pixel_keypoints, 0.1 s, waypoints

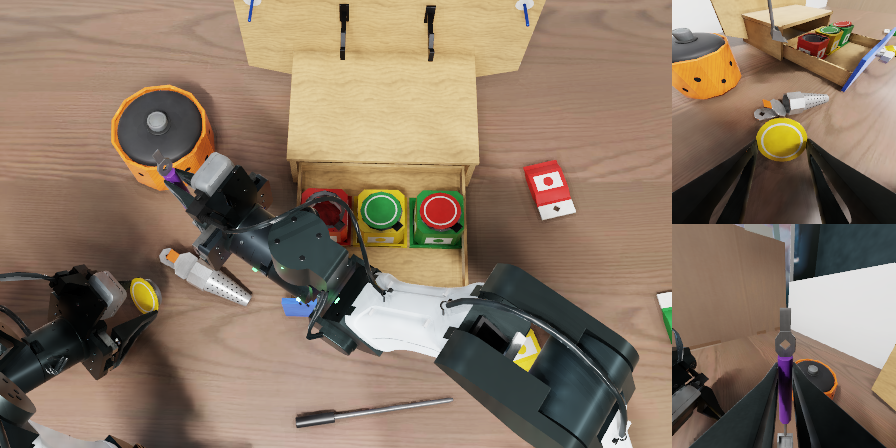R -171 -45 773, -81 -55 19, 58 -77 28, 14. L -251 99 891, 64 -39 67, 69 67 -27, 51. Camera 915, -2 -35 -94

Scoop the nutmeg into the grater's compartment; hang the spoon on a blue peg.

R486502494401404503415385497 L215688499318645500286590499
